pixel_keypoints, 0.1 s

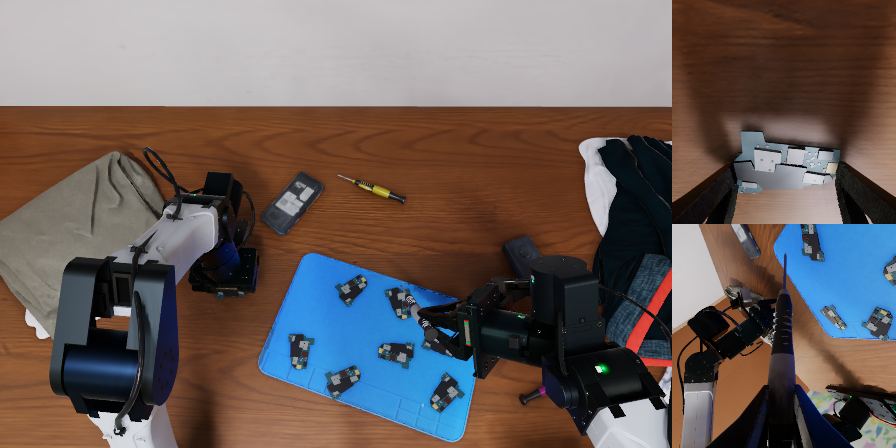R 123 126 669, -76 -7 64, 16 94 29, 15. L -182 110 877, 0 50 87, 100 3 -1, 58. Camera 837, 0 -48 -88

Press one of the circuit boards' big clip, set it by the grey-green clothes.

R679669500591630503591650497 L384548500424594500370592500
